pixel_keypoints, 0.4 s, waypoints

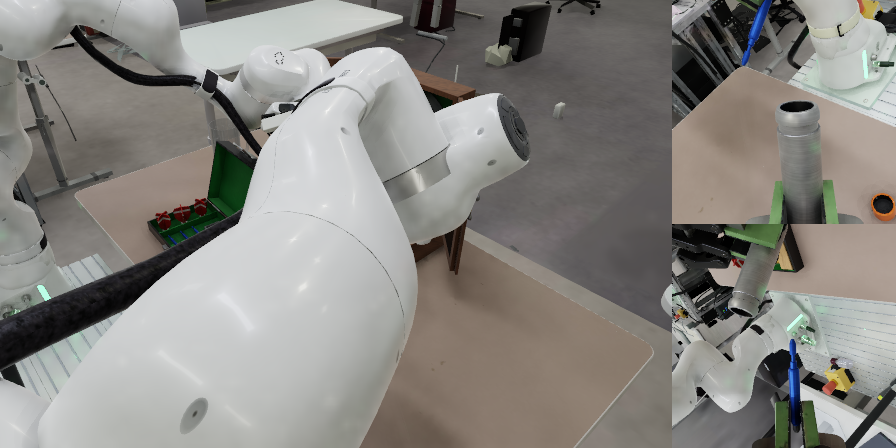R -53 -14 750, -65 23 72, 18 97 -15, 5. L -44 -11 888, 2 89 -45, -96 13 23, 22. Camera 720, 0 -82 -58

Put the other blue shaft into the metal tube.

R514432507456449506454469504 L475401500468492497480488503
